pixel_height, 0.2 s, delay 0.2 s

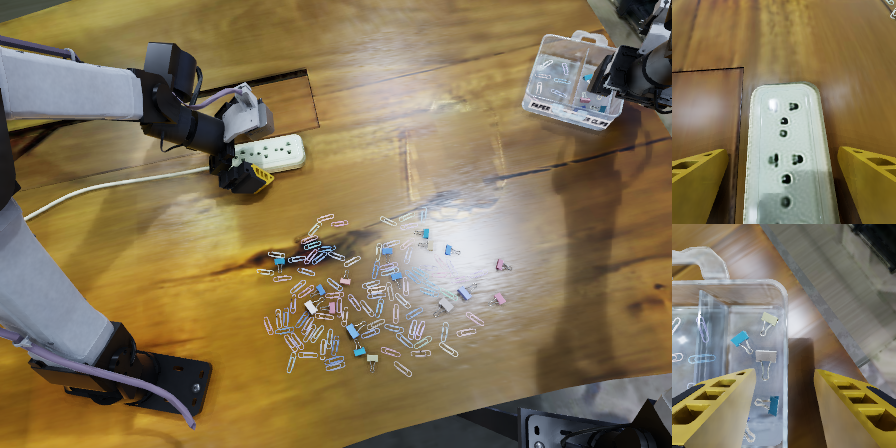R 444 534 448, 19 87 45, 92 1 -40, 49. L -163 550 360, 67 73 11, 15 1 -99, 94. Camera 563, -6 92 38, 100 7 0

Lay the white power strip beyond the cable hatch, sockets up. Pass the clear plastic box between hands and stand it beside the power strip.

R619090028500500500451 L264157006497498502427
